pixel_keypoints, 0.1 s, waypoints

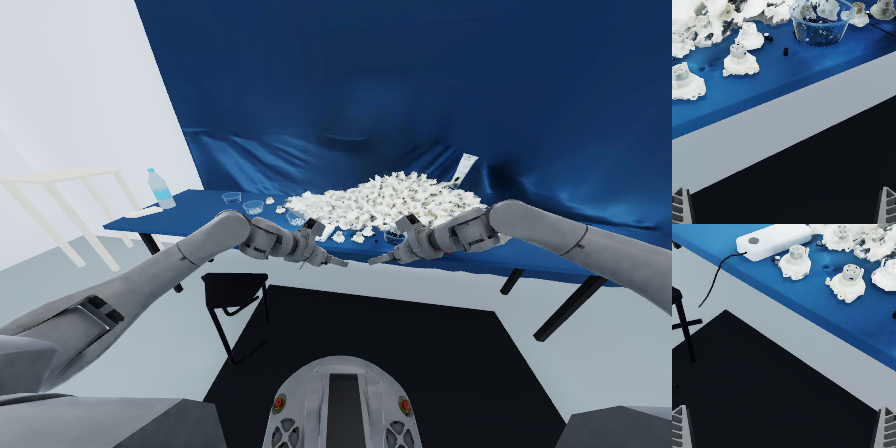R 178 120 702, -35 33 88, 86 -26 44, 119. L -13 124 709, 47 28 84, 78 32 -54, 119. Base. Camera 589, 0 -86 -51

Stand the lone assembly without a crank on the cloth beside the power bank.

R569538500533558500560539500 L479542499511561501483538499 B505500499
